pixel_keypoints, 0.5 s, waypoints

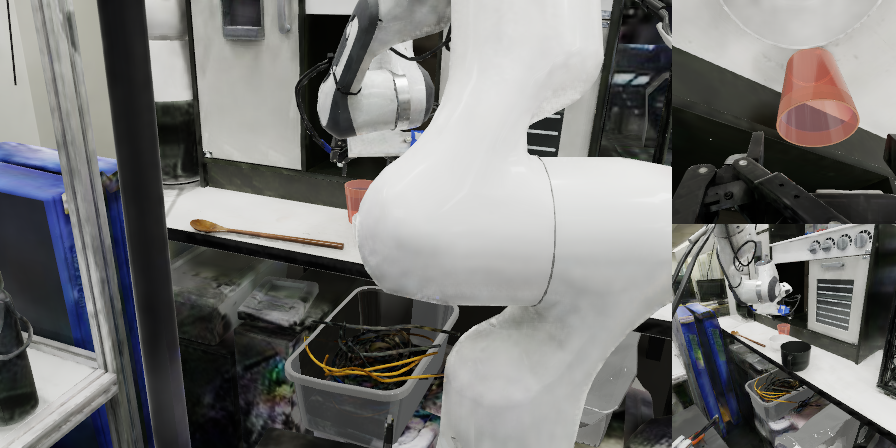R 61 -105 1200, -6 60 79, -99 3 -10, 88. Camera 457, 0 -93 -36

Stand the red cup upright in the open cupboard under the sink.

R531395548550453544501454544
